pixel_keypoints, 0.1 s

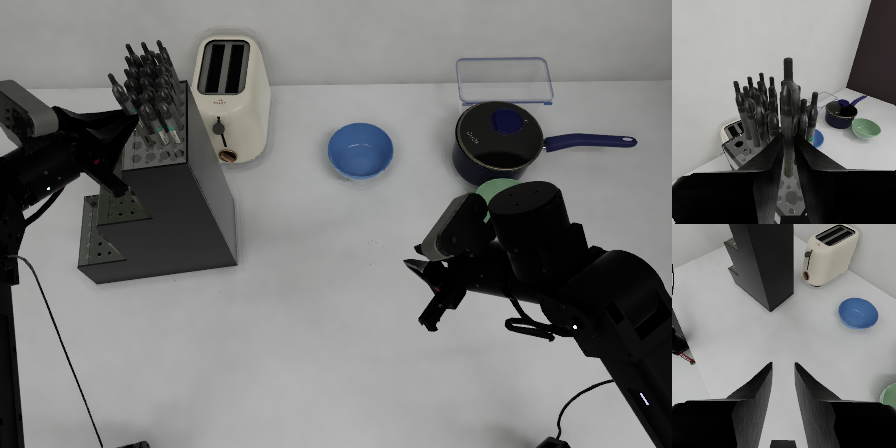R 99 42 639, -60 -5 79, 60 -68 41, 21. L -247 -125 624, 61 -58 53, 78 56 -29, 9. Camera 902, -1 -44 -90

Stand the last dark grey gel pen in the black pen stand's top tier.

R664569500571571499591531502 L203424504300350506289338502
